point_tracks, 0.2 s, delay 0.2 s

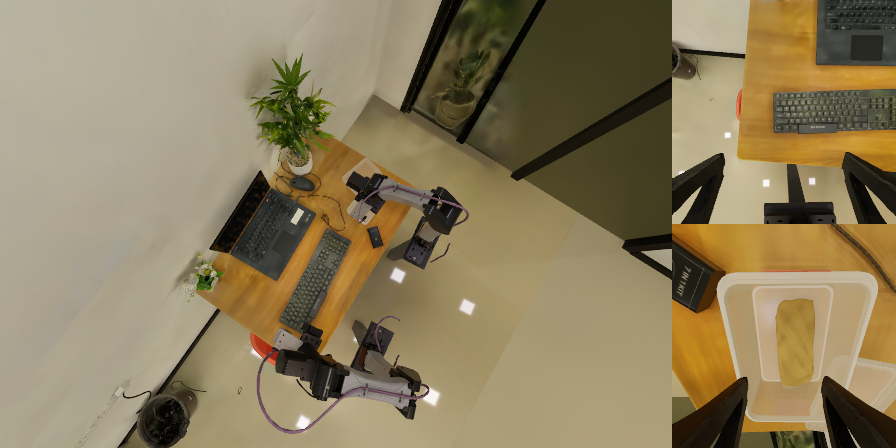R 135 -84 1263, 0 18 98, -80 -59 11, 55. L -124 364 944, -40 -5 91, 47 -87 16, 90. Camera 1307, 1 -18 -98
0: (371.6, 196.1, 1.145)
1: (375.7, 209.1, 1.259)
2: (361.2, 198.8, 1.267)
10: (308.8, 357.9, 0.835)
11: (305.0, 324.3, 0.953)
12: (287.6, 356.9, 0.935)

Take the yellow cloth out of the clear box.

0: (369.6, 192.2, 1.149)
1: (374.0, 205.4, 1.263)
2: (359.2, 195.4, 1.271)
